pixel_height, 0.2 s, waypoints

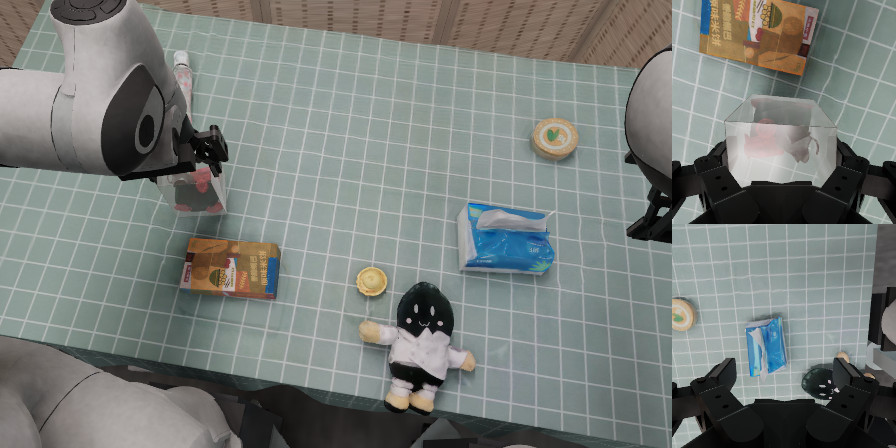R 330 515 252, 1 100 -1, -19 -1 -98, 85. L -225 695 376, 1 100 -1, -99 1 -14, 78. Camera 827, 0 92 39, 100 0 0

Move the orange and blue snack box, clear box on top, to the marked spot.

L181171142501498502460
